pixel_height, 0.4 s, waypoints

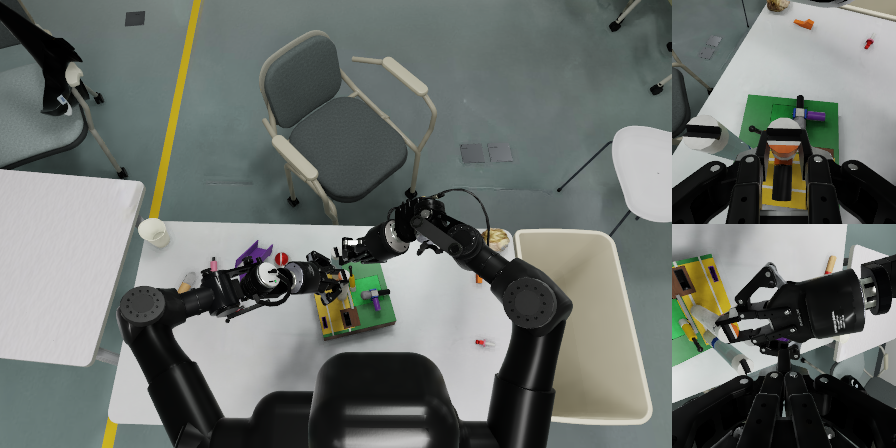R 15 1002 358, -62 78 -1, -78 -62 2, 0. L 10 1130 357, 65 72 24, 33 1 -94, 28. Camera 1372, 0 91 41, 100 0 0

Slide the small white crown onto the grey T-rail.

R353261354506502496500 L341277242500500500472
